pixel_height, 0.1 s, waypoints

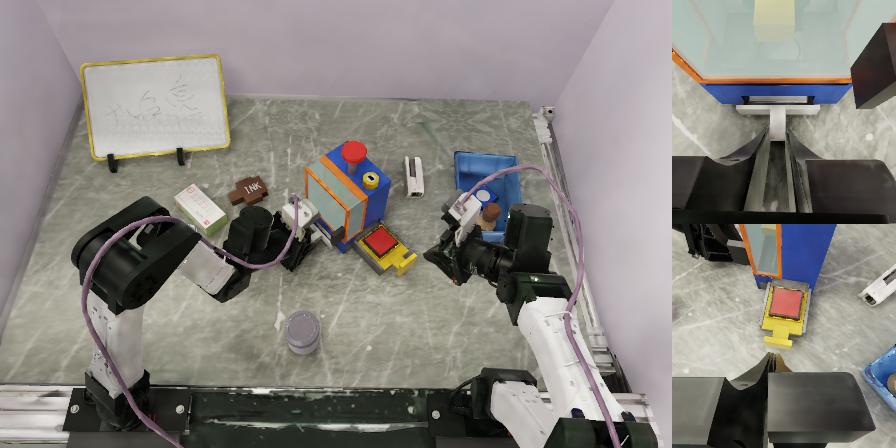R 197 797 426, -69 44 58, 64 -1 77, 0. L -19 920 515, 71 37 59, 64 0 -77, 14. Camera 938, 3 86 52, 100 -4 0

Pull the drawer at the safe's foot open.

R430252141500500500500 L300246025501499500486
